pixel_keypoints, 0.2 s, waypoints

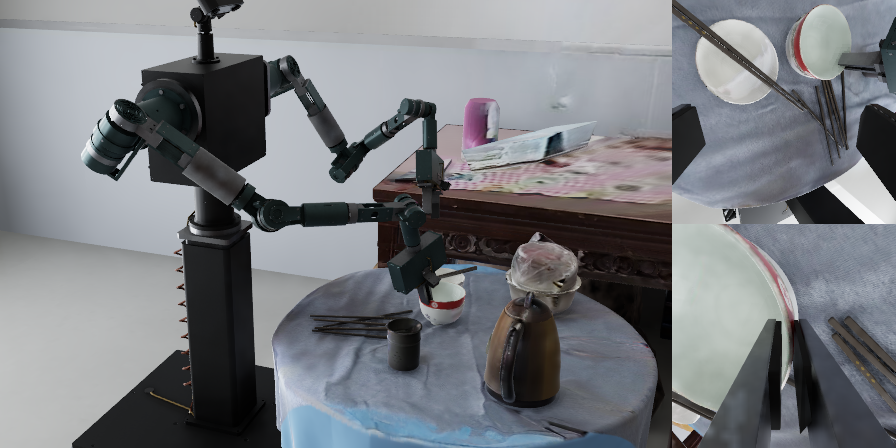R 227 185 1948, 24 82 52, -72 51 -47, 5. L 259 -35 2105, 0 99 -15, -35 -14 -93, 80. Camera 929, 0 -94 -34

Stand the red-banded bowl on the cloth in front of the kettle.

R582533488593588487588593489 L594417500
